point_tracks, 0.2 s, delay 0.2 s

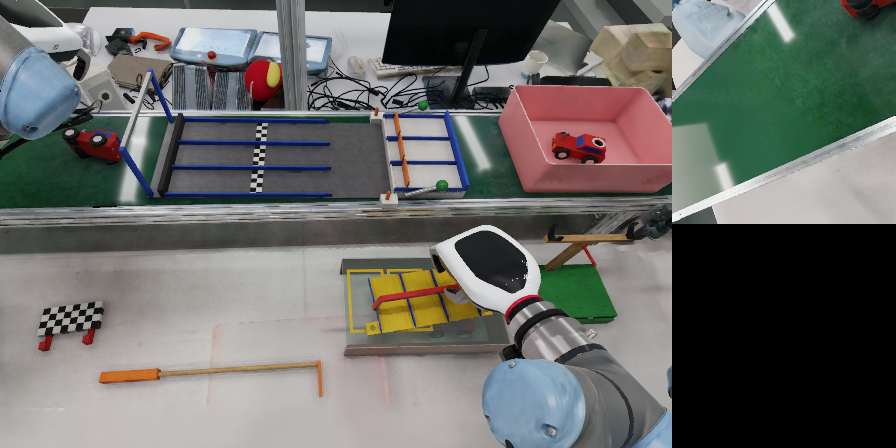R 201 104 676, -26 47 84, -16 -88 44, 29, tips -20 116 194, -19 159 195, -17 126 121, -38 126 106, -58 118 91. L -486 -239 641, -26 47 84, 22 -82 53, 72, tips 5 93 200, 0 179 200, 8 123 121, 30 123 107, 51 116 93. Camera 823, 5 -52 -85
0: (483.2, 254.1, 0.575)
1: (448.0, 292.6, 0.666)
2: (440.3, 267.6, 0.687)
3: (-0.020, 0.116, 0.194)
4: (-0.019, 0.159, 0.195)
5: (-0.017, 0.126, 0.121)
6: (-0.038, 0.126, 0.106)
7: (-0.058, 0.118, 0.091)
10: (29.1, 24.3, 0.540)
11: (75.5, 72.0, 0.665)
12: (42.7, 104.9, 0.617)
13: (0.005, 0.093, 0.200)
14: (0.000, 0.179, 0.200)
15: (0.008, 0.123, 0.121)
16: (0.030, 0.123, 0.107)
17: (0.051, 0.116, 0.093)

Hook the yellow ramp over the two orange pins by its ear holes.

0: (479.4, 258.4, 0.585)
1: (446.1, 298.3, 0.674)
2: (437.0, 268.4, 0.700)
10: (29.1, 24.2, 0.539)
11: (75.1, 72.3, 0.664)
12: (43.1, 104.4, 0.617)
